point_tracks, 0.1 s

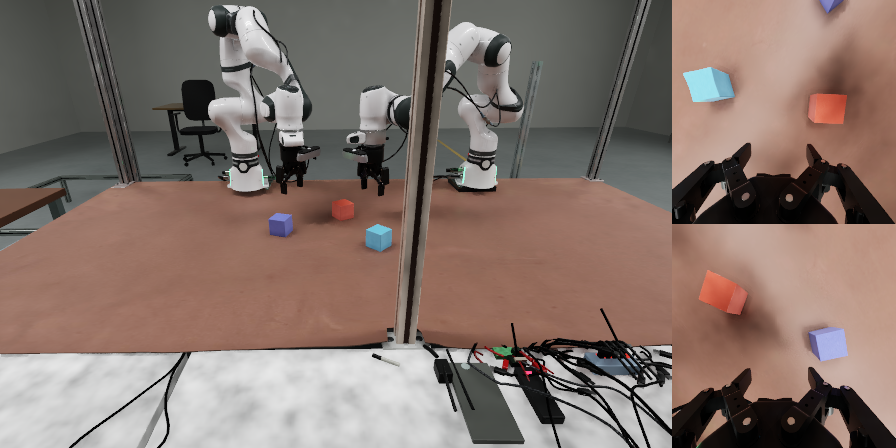R -159 -122 1312, -2 91 41, -51 35 -79, 89. L 131 -113 1294, 3 91 41, -56 -33 76, 88. Camera 537, 0 -91 -40
0: (291.1, 158.1, 1.263)
1: (301.1, 186.6, 1.355)
2: (282.9, 194.8, 1.269)
10: (372.9, 159.6, 1.245)
11: (363.0, 188.7, 1.335)
12: (382.3, 196.6, 1.253)

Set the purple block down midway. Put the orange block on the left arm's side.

0: (283.5, 161.4, 1.227)
1: (293.1, 190.3, 1.322)
2: (277.6, 199.7, 1.230)
10: (361.9, 158.1, 1.271)
11: (352.5, 186.7, 1.361)
12: (370.5, 194.5, 1.278)
